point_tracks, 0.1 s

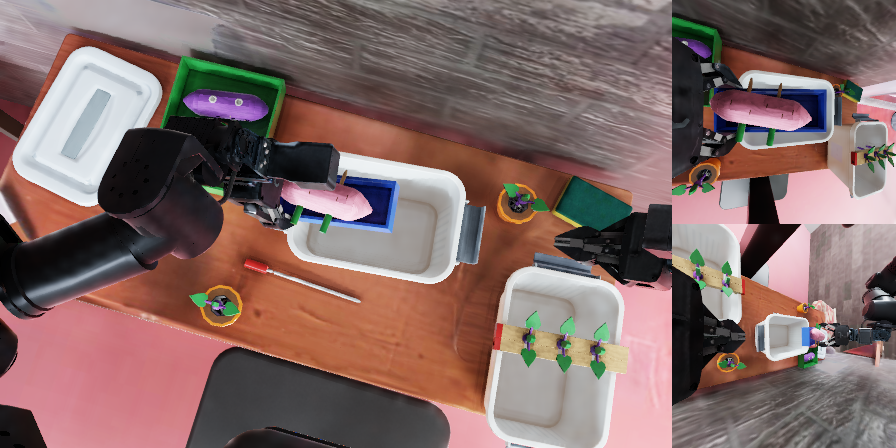R 294 27 832, -72 -7 69, 23 -96 15, 0. L -62 -40 904, 38 23 89, -18 97 -17, 64. Camera 1049, 0 -17 -99
0: (671.6, 254.4, 0.750)
1: (568.2, 252.8, 0.831)
2: (571.0, 237.5, 0.834)
10: (246.9, 168.0, 0.796)
11: (284.9, 224.8, 0.896)
12: (296.8, 165.7, 0.911)

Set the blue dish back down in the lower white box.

0: (671.8, 254.6, 0.749)
1: (568.2, 252.8, 0.831)
2: (571.1, 237.5, 0.834)
10: (281.8, 173.2, 0.790)
11: (316.7, 214.8, 0.895)
12: (322.9, 184.3, 0.903)
